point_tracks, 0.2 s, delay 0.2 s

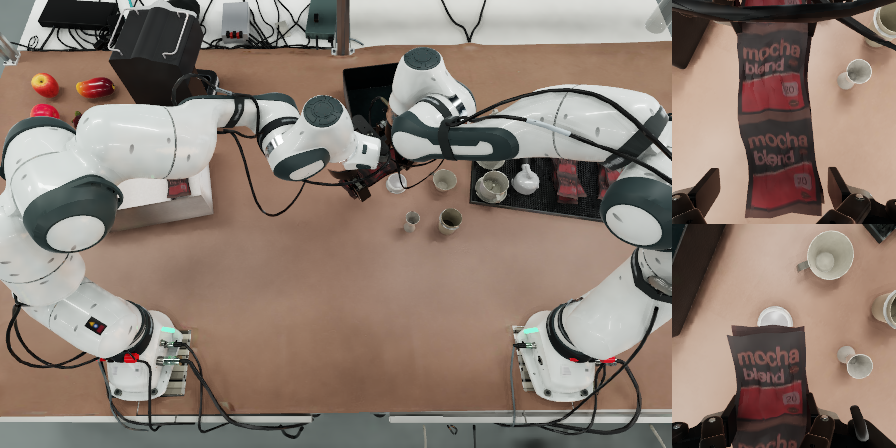R 148 -166 1148, -3 42 91, 60 74 -32, 57. L 40 -102 1117, 19 28 94, 56 76 -34, 89. Camera 1187, -1 -40 -92
0: (400.6, 132.4, 1.039)
1: (383.6, 150.4, 1.160)
2: (402.4, 170.7, 1.136)
10: (343.5, 164.4, 1.004)
11: (364.1, 199.7, 1.099)
12: (339.5, 168.3, 1.136)

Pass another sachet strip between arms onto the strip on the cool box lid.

0: (398.2, 133.6, 1.034)
1: (388.7, 156.0, 1.150)
2: (397.6, 165.8, 1.137)
10: (348.7, 165.4, 1.004)
11: (368.9, 200.2, 1.099)
12: (343.3, 169.3, 1.135)
